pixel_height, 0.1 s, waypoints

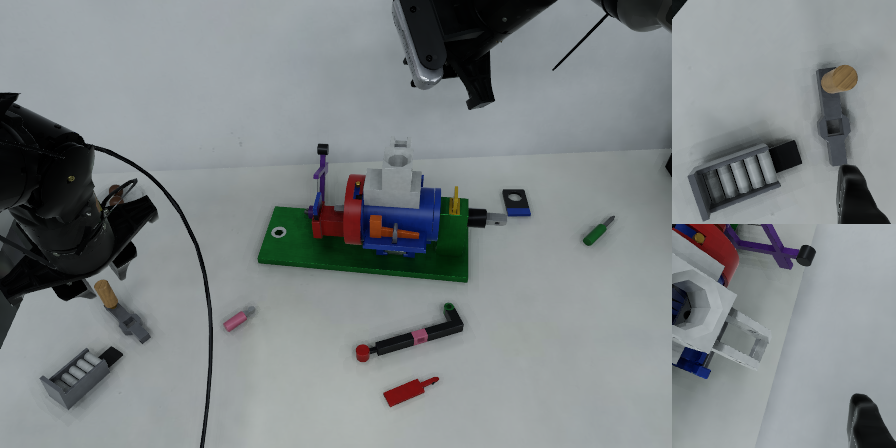R 74 328 550, -45 76 48, -26 -62 74, 19. L -261 430 355, -22 93 30, 76 -3 65, 25. Camera 547, -4 72 69, 100 5 0

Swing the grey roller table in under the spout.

R419069219500500500501 L043352094492476501499
